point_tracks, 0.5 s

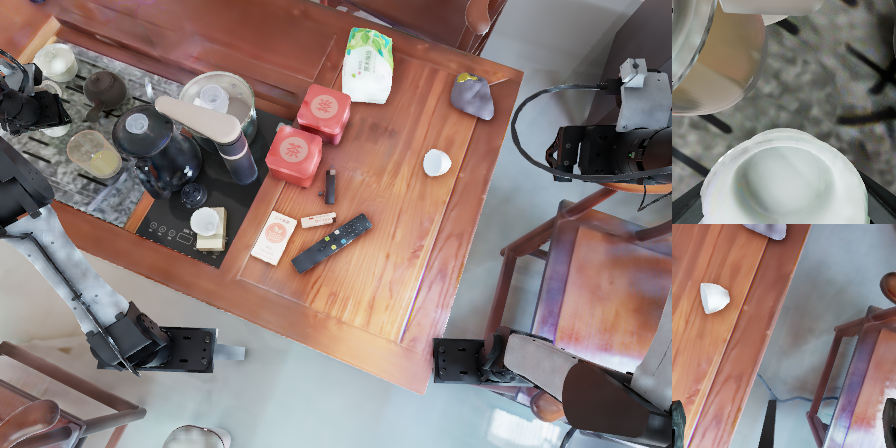R 345 -95 565, 1 -17 99, 100 1 -1, 98. L -627 -227 911, -10 -1 100, 97 -22 9, 62. Camera 819, 1 -31 -95
0: (654.2, 155.3, 0.447)
1: (545.2, 154.3, 0.566)
2: (632.2, 155.2, 0.565)
10: (14.5, 106.3, 0.792)
11: (70.6, 117.5, 0.915)
12: (31.9, 124.7, 0.907)

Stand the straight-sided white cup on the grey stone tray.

0: (654.2, 155.3, 0.447)
1: (545.2, 154.2, 0.566)
2: (632.2, 155.2, 0.565)
10: (23.5, 110.9, 0.812)
11: (76.8, 121.4, 0.935)
12: (40.9, 128.2, 0.929)
